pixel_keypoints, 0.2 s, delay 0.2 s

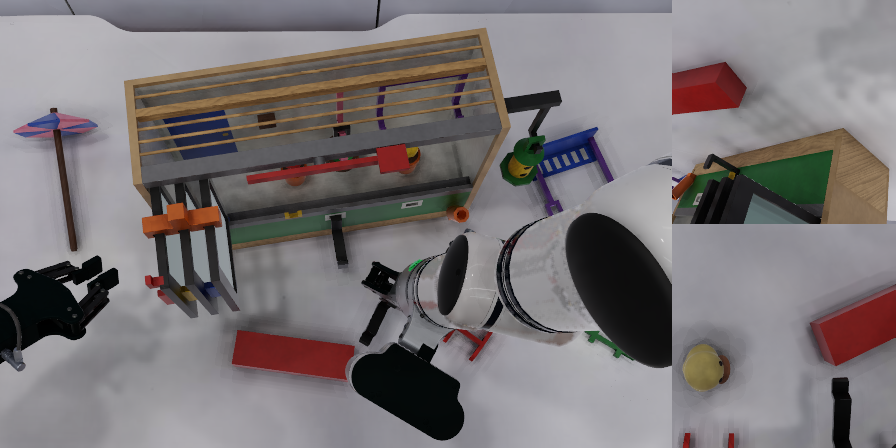R 62 75 786, -13 13 98, -86 -50 -5, 12. L -234 50 745, 62 -44 66, -78 -46 43, 17. Camera 868, 0 -30 -96

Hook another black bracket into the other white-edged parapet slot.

R596603501574616500561595502 L154674500251561501278591499
